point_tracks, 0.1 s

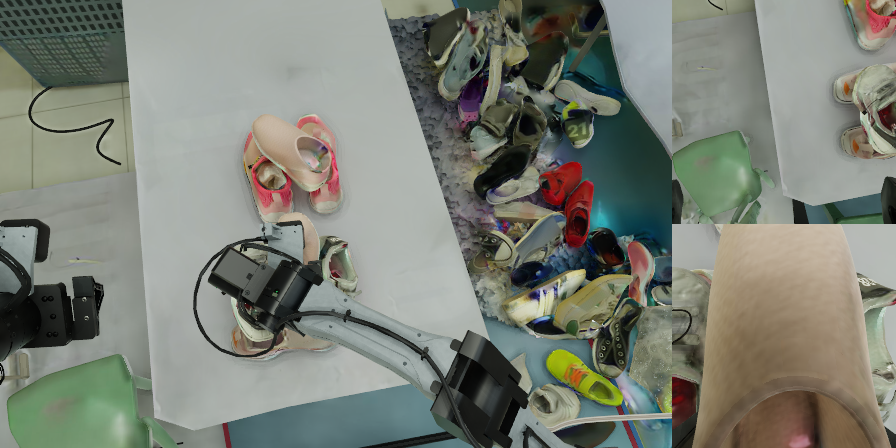R -69 89 896, 2 -9 100, 99 -12 -3, 56. L -333 83 639, -4 -15 99, 100 -5 3, 97. Camera 1052, 0 -36 -93
0: (286.0, 293.9, 0.777)
1: (271.6, 280.5, 0.898)
2: (317.3, 275.1, 0.895)
10: (-5.6, 329.8, 0.520)
11: (103.9, 291.9, 0.641)
12: (3.1, 297.5, 0.637)

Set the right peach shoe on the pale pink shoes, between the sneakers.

0: (287.3, 295.5, 0.775)
1: (276.6, 279.7, 0.896)
2: (315.9, 275.4, 0.893)
10: (-5.4, 329.7, 0.521)
11: (104.4, 291.7, 0.641)
12: (2.8, 297.4, 0.637)
